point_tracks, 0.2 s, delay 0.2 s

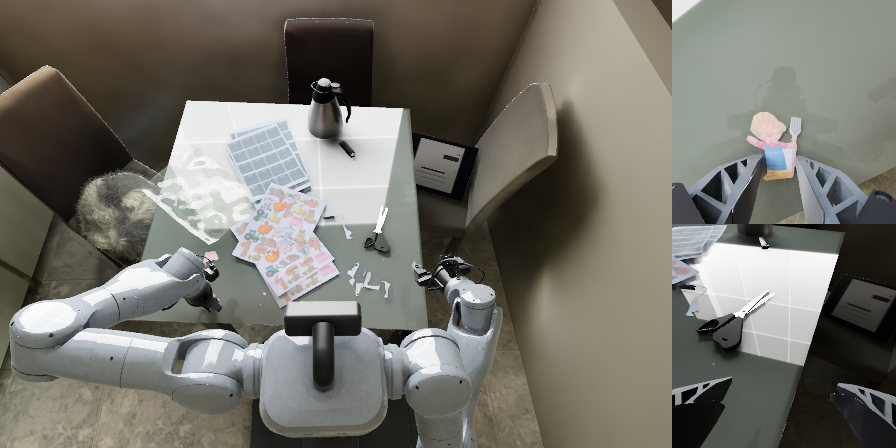R 271 113 1191, -25 -37 89, 96 -23 17, 79. L -377 238 1207, 0 48 88, 83 49 -26, 22. Camera 1183, 0 -49 -87
0: (450.1, 283.6, 1.084)
1: (413.7, 267.0, 1.183)
2: (445.1, 258.6, 1.200)
10: (195.7, 291.2, 1.102)
11: (213.2, 309.0, 1.202)
12: (202.4, 301.2, 1.213)

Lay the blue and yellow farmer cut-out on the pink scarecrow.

10: (195.2, 290.4, 1.096)
11: (211.3, 307.3, 1.197)
12: (203.5, 301.7, 1.205)
